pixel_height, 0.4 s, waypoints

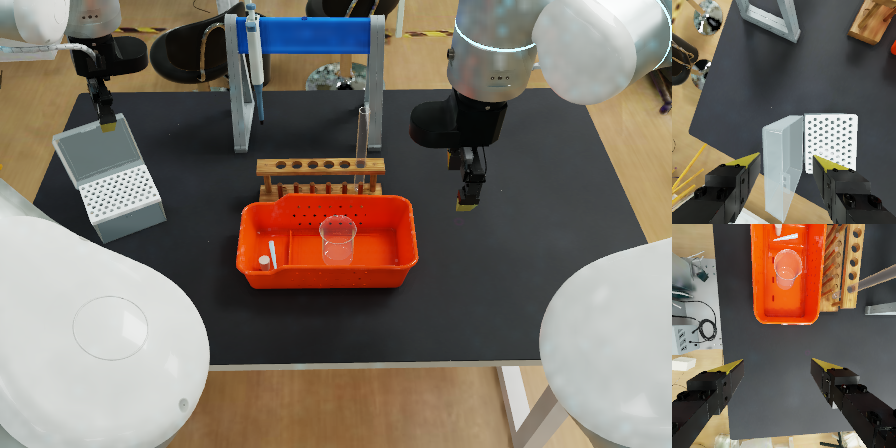R 187 638 603, 1 100 0, -2 0 100, 83. L -413 675 807, -15 99 1, 43 8 -90, 55. Camera 854, 0 77 64, 100 0 0

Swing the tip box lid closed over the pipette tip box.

R459185216499501500501 L107108168462500481506
